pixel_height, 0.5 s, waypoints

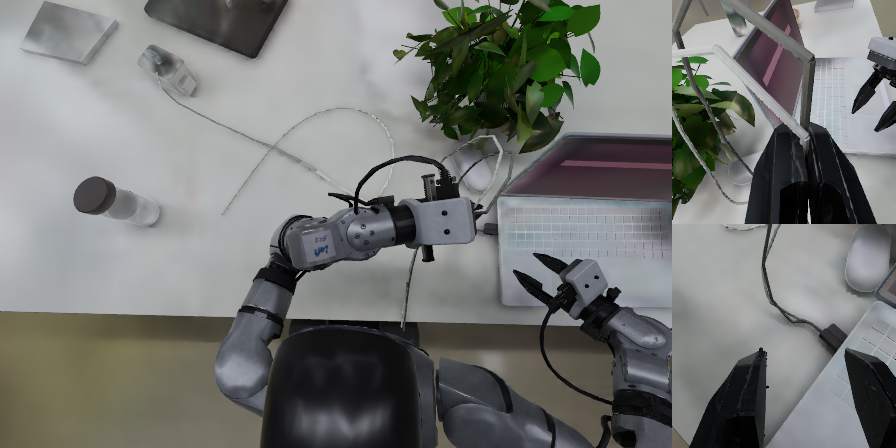R 327 588 22, -50 60 62, 78 0 63, 43. L 170 422 89, 94 27 21, 15 22 -96, 3. Camera 732, -4 98 17, 100 4 0

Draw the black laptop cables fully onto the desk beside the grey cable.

R530268138498499498501 L510114426542496506497
